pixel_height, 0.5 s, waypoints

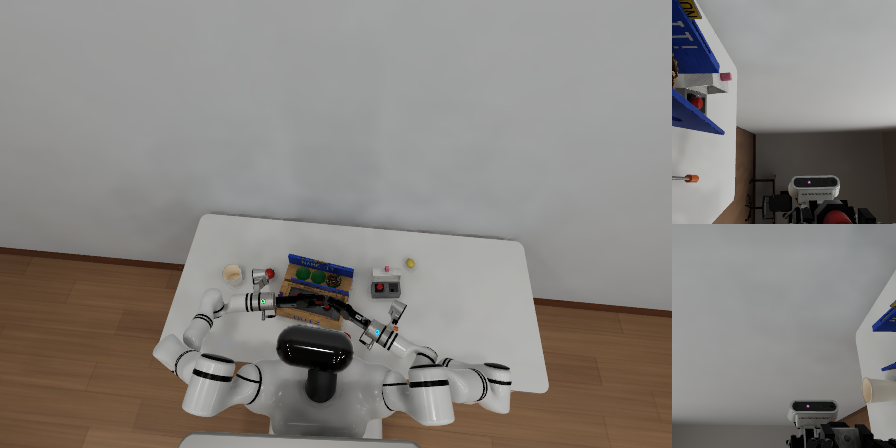R -1 1135 390, -83 0 55, 0 100 0, 22. L -40 1135 395, 100 -1 4, -1 -100 -1, 43. Camera 1396, 1 86 51, 100 -1 0

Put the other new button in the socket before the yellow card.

R332302261500500500489 L320301261499500500480
